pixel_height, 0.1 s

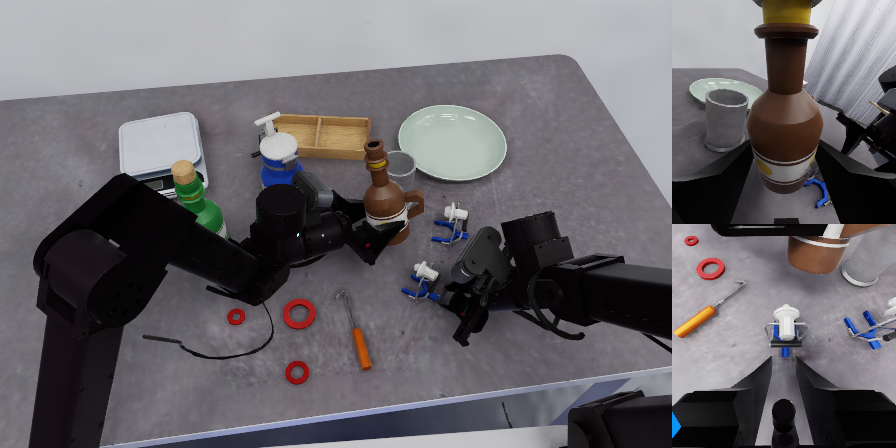R 165 684 384, -52 77 36, 56 -1 83, 28. L 74 622 487, 89 14 43, 45 -32 -83, 62. Camera 717, 0 80 60, 100 0 0

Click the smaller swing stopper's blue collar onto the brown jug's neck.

R447295035500499501499 L382234061525500522459
